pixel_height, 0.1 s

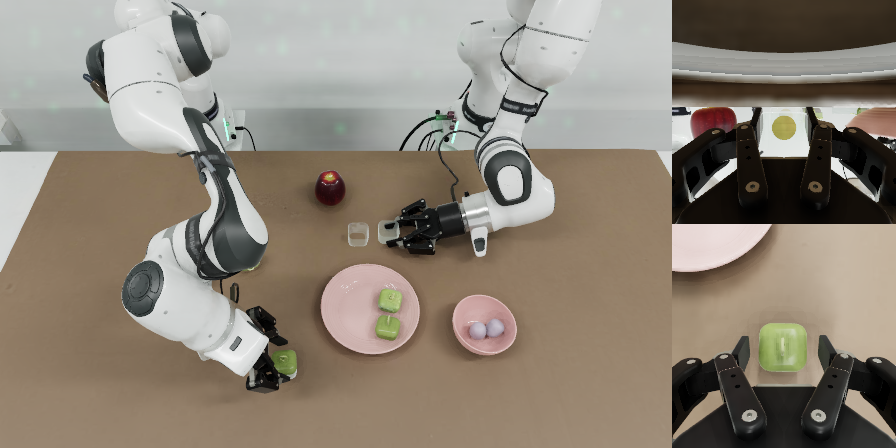R -77 833 301, 46 89 5, 11 0 -99, 66. L 145 864 607, -92 39 -2, 2 0 -100, 44. Camera 880, 2 81 59, 100 -2 0

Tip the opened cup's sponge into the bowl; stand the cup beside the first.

R283360047500500499459 L391235016500500500539
